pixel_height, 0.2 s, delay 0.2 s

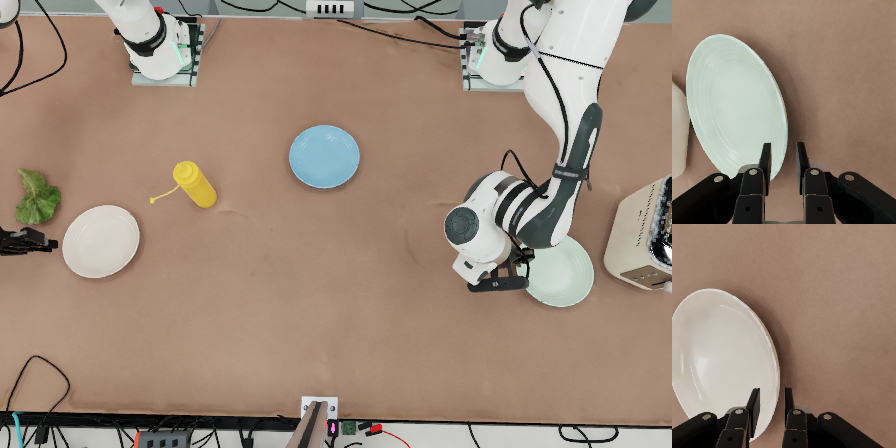R -727 989 271, 47 87 12, -85 49 -20, 24. L 443 985 226, 60 80 -2, -80 60 2, 23. Camera 1051, 0 95 32, 100 0 0

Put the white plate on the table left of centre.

R066248026500500500499 L513263066500500500501
